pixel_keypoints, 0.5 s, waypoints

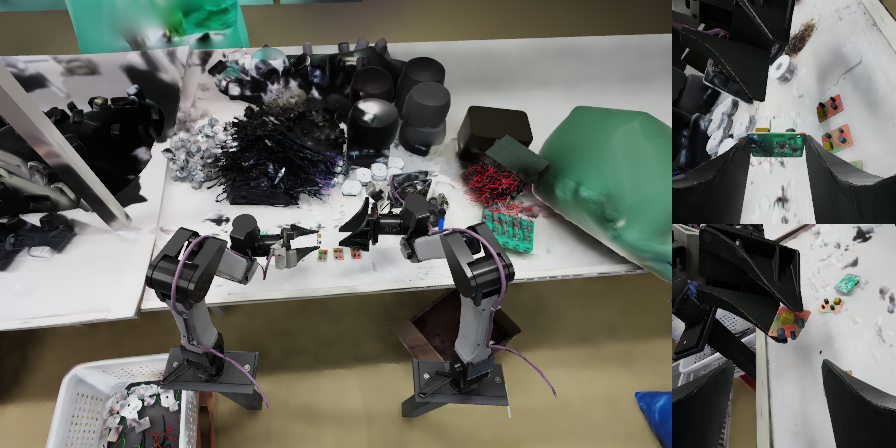R 19 28 991, -100 -3 0, 1 -51 86, 66. L -55 43 1002, 99 -4 10, 2 98 20, 40. Camera 1003, 2 -53 -85

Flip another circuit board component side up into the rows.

R550520503505530499505504508 L437523493482536488482510488
